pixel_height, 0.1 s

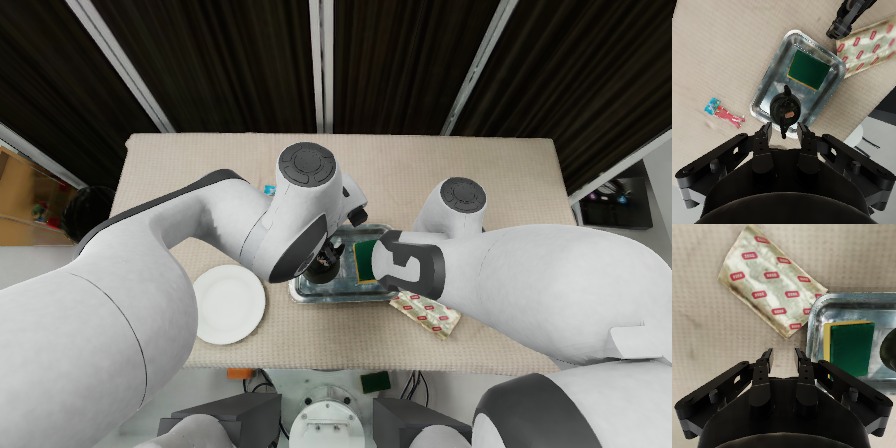R 194 826 246, 0 100 0, -100 0 -5, 34. L -38 708 234, -2 100 2, 53 2 -85, 40. Camera 876, 0 93 37, 100 0 0

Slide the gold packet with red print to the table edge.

R418256051500500500501 L318243188497501498499
